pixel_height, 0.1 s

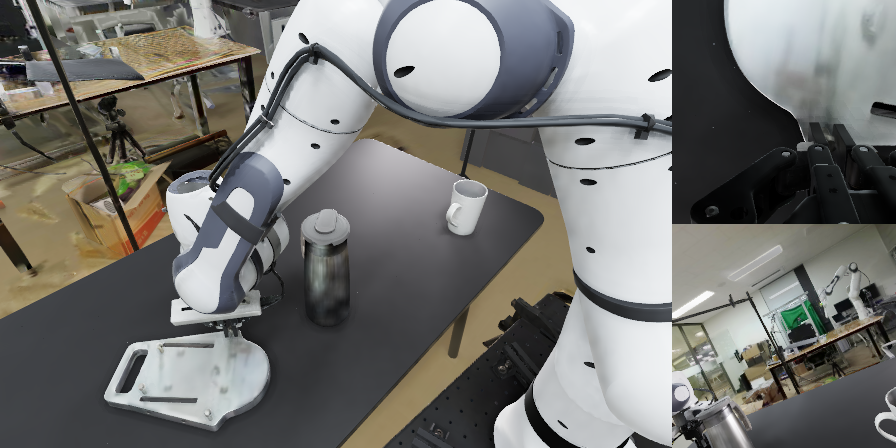R -205 649 470, 0 100 -1, -99 0 -15, 13. Camera 687, 0 63 77, 100 0 0

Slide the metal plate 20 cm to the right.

R230325042501499500487
